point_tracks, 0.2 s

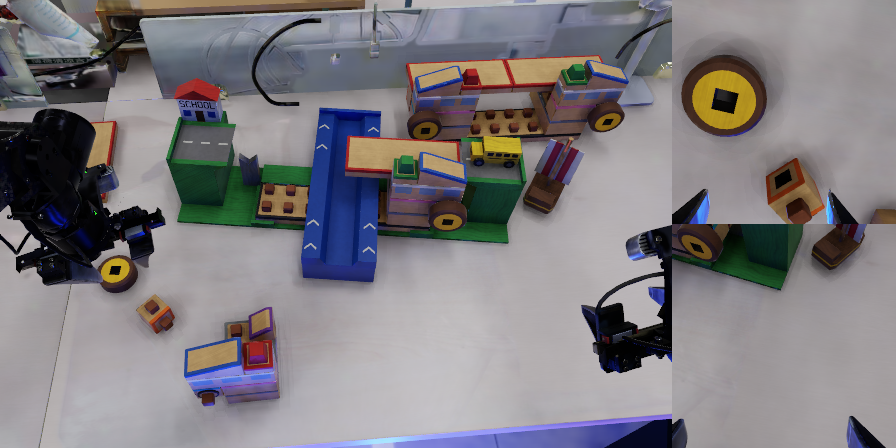R 300 82 594, -21 -17 96, 96 -22 17, 73. L -272 58 721, 11 48 87, 95 -30 5, 58. Camera 710, 1 -56 -83
0: (724.9, 346.3, 0.479)
1: (585.2, 313.9, 0.586)
2: (664.2, 292.3, 0.602)
10: (71.1, 224.0, 0.617)
11: (150.2, 260.2, 0.723)
12: (89.9, 279.3, 0.719)

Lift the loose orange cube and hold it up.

0: (724.9, 346.6, 0.479)
1: (584.9, 314.2, 0.586)
2: (664.7, 292.3, 0.602)
10: (78.3, 215.8, 0.615)
11: (153.2, 260.2, 0.718)
12: (96.9, 296.6, 0.695)
